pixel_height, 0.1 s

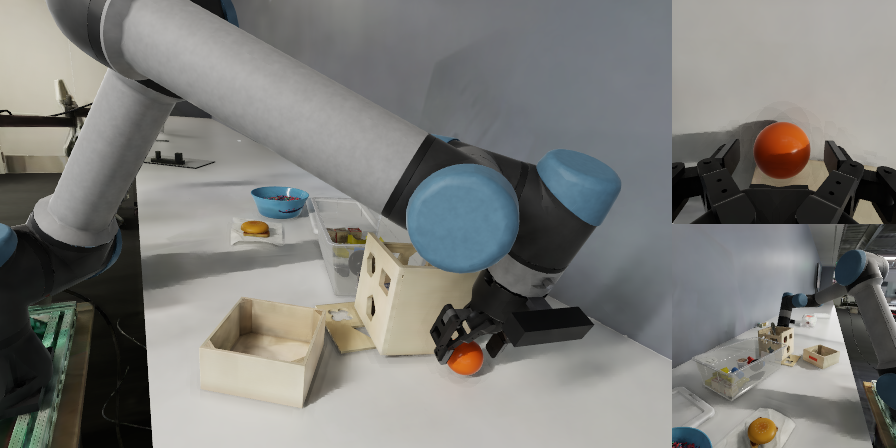R 214 330 474, -10 94 32, -96 0 -28, 76. Camera 367, 3 31 95, 100 -8 0

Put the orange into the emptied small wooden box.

R466353032500500500496
